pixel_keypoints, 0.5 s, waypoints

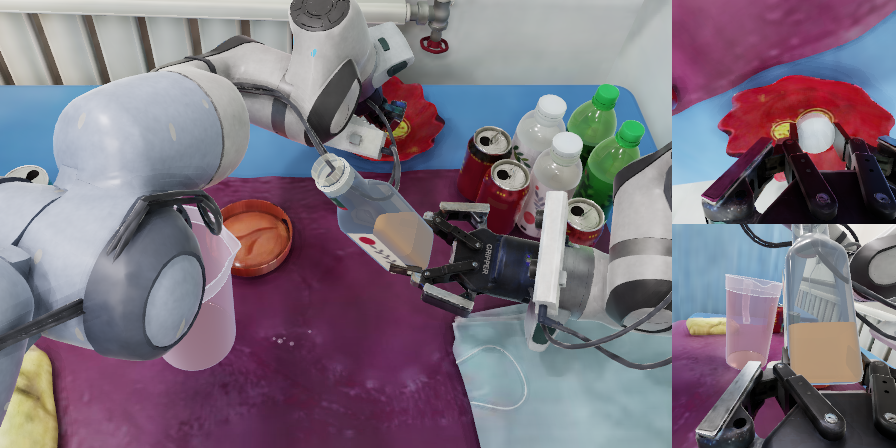R 79 24 843, -97 -21 11, 24 -88 42, 60. L 53 -157 1106, 21 25 94, -92 -27 27, 39. Camera 849, 4 -58 -81

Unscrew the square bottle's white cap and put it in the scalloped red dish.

R663562500561552510568508490 L526316520532360513544365523
